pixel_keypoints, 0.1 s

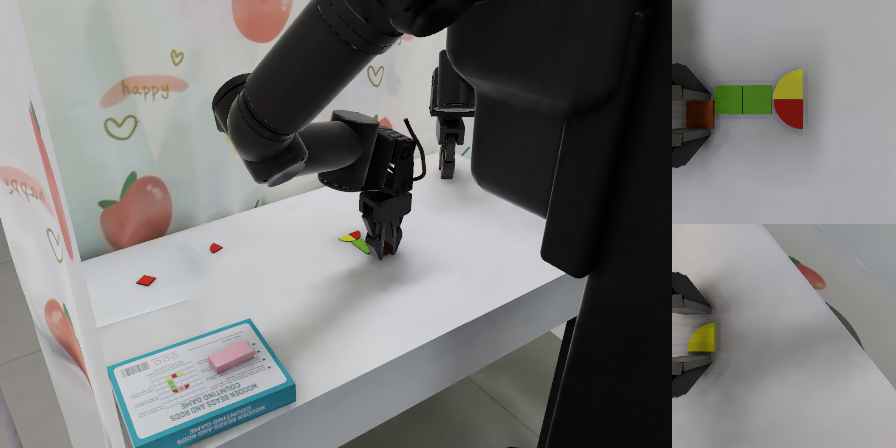R 256 -127 1488, 0 85 52, -4 52 -85, 36. L 89 45 1200, 1 86 52, 82 -30 49, 24. Camera 674, 0 -86 -52

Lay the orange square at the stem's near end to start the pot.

R614348500608413498611427502 L549452500555531499539540501
